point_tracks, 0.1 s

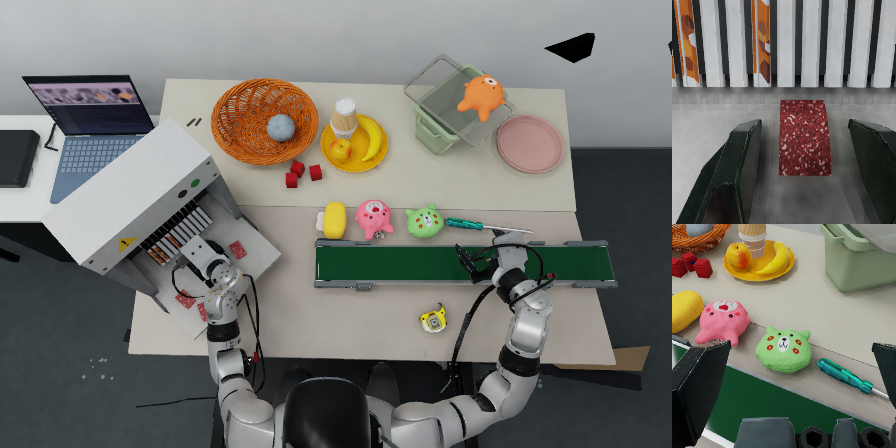R 288 34 852, -34 -63 70, 93 -35 14, 82. L -326 62 987, -64 -36 68, 68 -69 27, 48. Camera 1034, 0 -36 -93
0: (515.5, 283.6, 0.768)
1: (455.5, 249.6, 0.845)
2: (499.6, 231.9, 0.859)
10: (220.5, 272.6, 0.905)
11: (208.6, 240.3, 0.996)
12: (186.6, 260.6, 0.978)

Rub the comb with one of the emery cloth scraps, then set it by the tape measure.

0: (515.6, 283.6, 0.768)
1: (455.6, 249.6, 0.844)
2: (499.6, 231.9, 0.859)
10: (221.1, 274.1, 0.912)
11: (202.4, 248.6, 0.997)
12: (194.6, 255.8, 0.991)
